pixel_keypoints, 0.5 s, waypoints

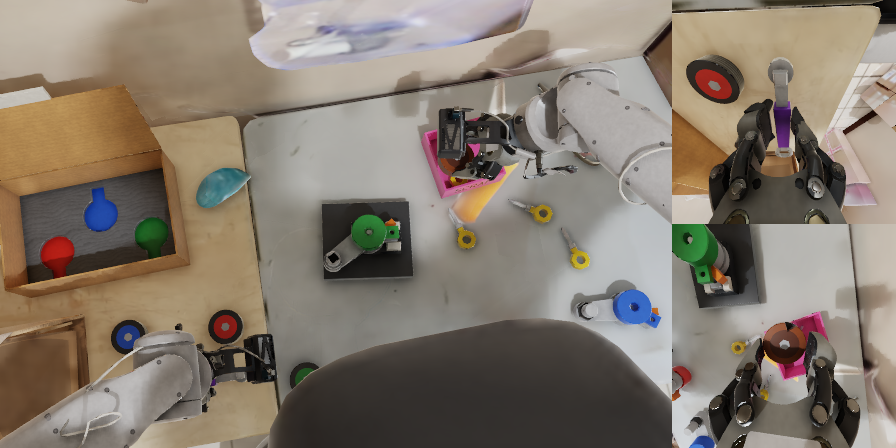R 196 -108 1047, -55 18 82, 4 -97 24, 56. L -203 244 1016, 0 24 97, 15 96 -23, 22. Camera 1088, 0 -23 -97

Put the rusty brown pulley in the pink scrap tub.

R696354523637398526639368517 L354731500372741502371722497
